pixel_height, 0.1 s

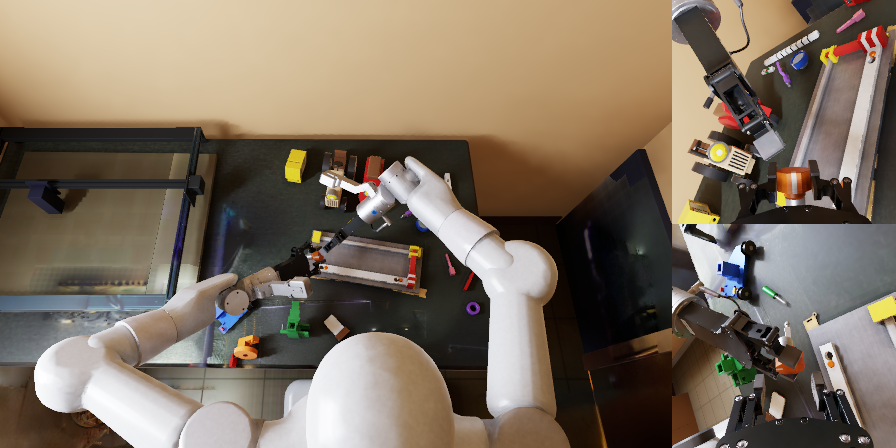R -21 1047 424, -65 69 -32, 36 65 67, 44. L -51 1077 409, 77 33 55, 26 62 -74, 29. Camera 1191, 0 91 42, 100 0 0

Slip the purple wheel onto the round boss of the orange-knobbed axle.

R329246141501500499499 L318256114500500500471
